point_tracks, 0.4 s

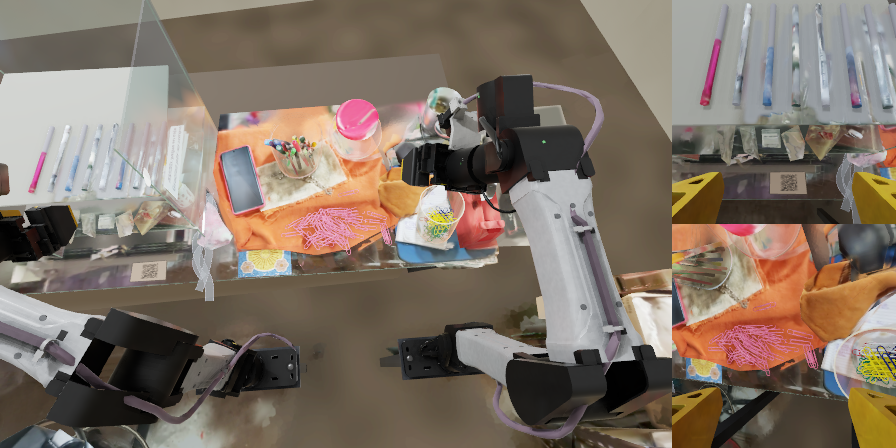R 163 -88 617, -34 -3 94, 94 7 34, 70. L -448 -13 526, -4 -42 91, 100 -7 2, 69. Camera 798, -1 -38 -93
0: (477.5, 165.6, 0.505)
1: (406.3, 171.0, 0.602)
2: (449.7, 177.0, 0.633)
10: (-35.9, 254.9, 0.418)
11: (67.4, 212.9, 0.527)
12: (7.5, 217.2, 0.526)

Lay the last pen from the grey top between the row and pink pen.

done
